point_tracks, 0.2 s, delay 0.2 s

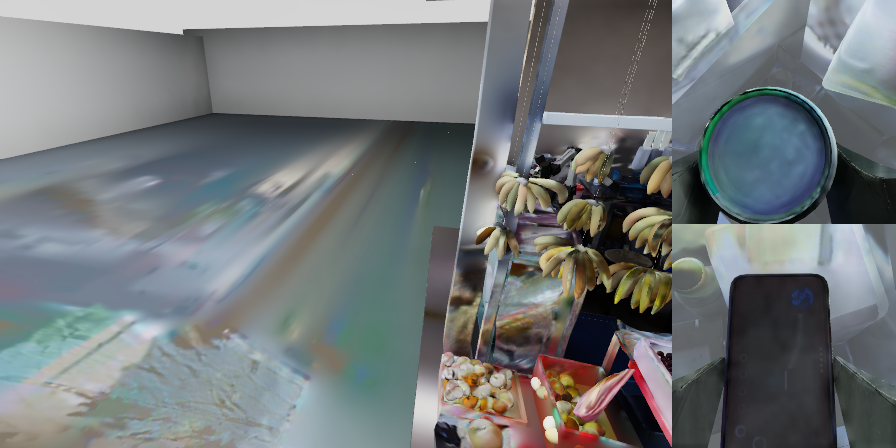R 1583 -396 3116, -76 25 61, 51 -35 78, 79. L 1398 -230 2633, -81 56 -16, -42 -37 83, 63. Camera 1298, 0 -91 -41
0: (536.4, 173.0, 3.043)
1: (520.5, 179.1, 3.077)
2: (521.8, 176.2, 3.154)
10: (541.4, 183.1, 2.652)
11: (524.6, 190.5, 2.667)
12: (534.5, 193.8, 2.599)

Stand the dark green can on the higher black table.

0: (540.8, 167.9, 3.024)
1: (525.0, 174.4, 3.064)
2: (526.1, 171.8, 3.131)
10: (545.7, 172.3, 2.633)
11: (531.1, 180.6, 2.632)
12: (536.1, 182.1, 2.597)
